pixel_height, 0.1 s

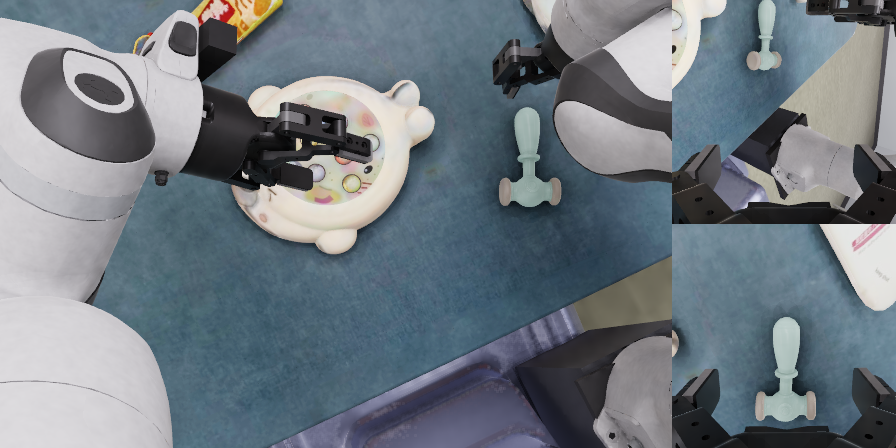R 240 806 297, 1 100 -3, 100 -1 0, 85. L 0 694 180, 81 59 -7, 59 -80 9, 85. Camera 945, 0 98 18, 100 0 0

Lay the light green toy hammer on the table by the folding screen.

R555090143500500500501 L334166251500500500500
